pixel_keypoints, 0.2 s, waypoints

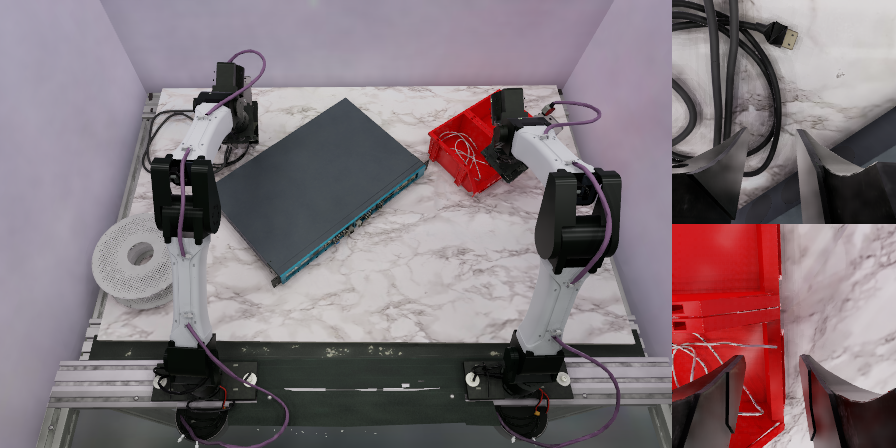R 388 -131 1079, 42 4 91, 56 77 -30, 46. L -228 -205 1149, -1 -4 100, 100 -2 1, 38. Camera 948, 0 -48 -88

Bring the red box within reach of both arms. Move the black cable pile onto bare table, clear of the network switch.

R655414531651411528667438531 L400366515420377513400376513
